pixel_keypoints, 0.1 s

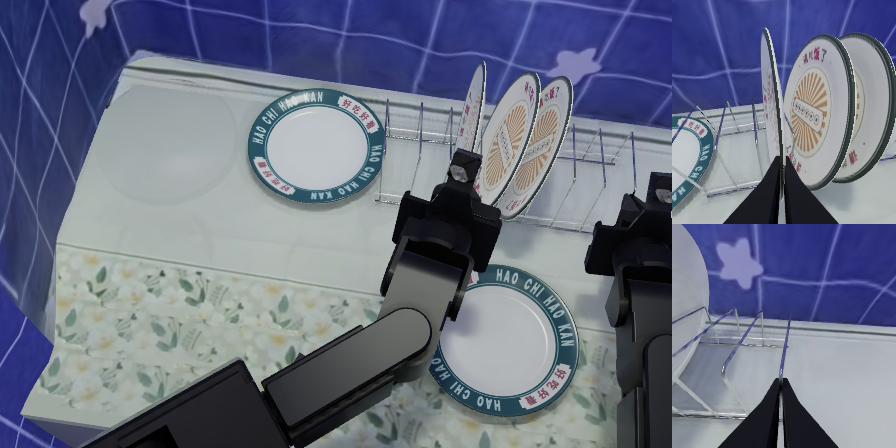R 335 -23 835, 16 -63 76, 99 10 -13, 2. L 140 -42 805, 34 -61 72, 93 32 -18, 3. Camera 811, 0 -47 -88

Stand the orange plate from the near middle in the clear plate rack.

R807580500782472501797475502 L599548503632451505616442504
